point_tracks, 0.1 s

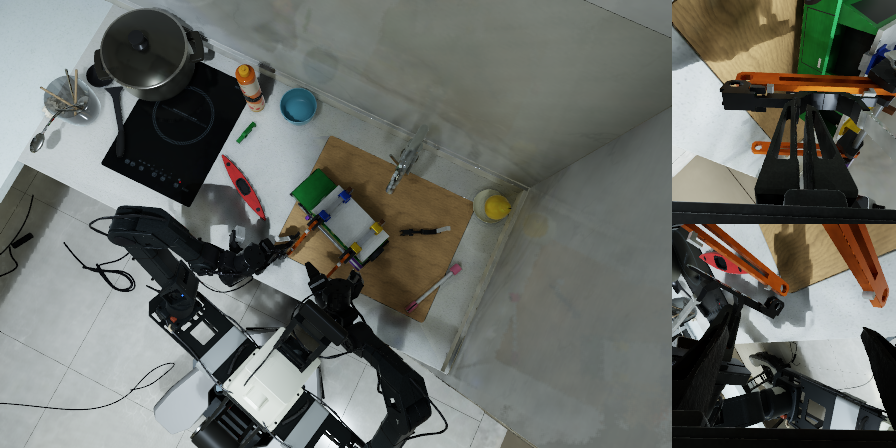R -56 143 1299, -36 -48 80, 33 74 59, 92. L -151 67 1329, 59 -29 75, 50 -59 -63, 4. Camera 1458, 1 -16 -99
0: (331.0, 305.7, 1.203)
1: (307.4, 263.4, 1.266)
2: (322.4, 292.0, 1.333)
10: (248.1, 264.1, 1.239)
11: (282.2, 246.0, 1.321)
12: (278.3, 251.1, 1.336)

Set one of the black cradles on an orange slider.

0: (331.0, 305.7, 1.203)
1: (307.4, 263.3, 1.266)
2: (322.4, 292.1, 1.333)
10: (249.6, 263.7, 1.242)
11: (282.9, 246.0, 1.326)
12: (279.6, 250.1, 1.339)
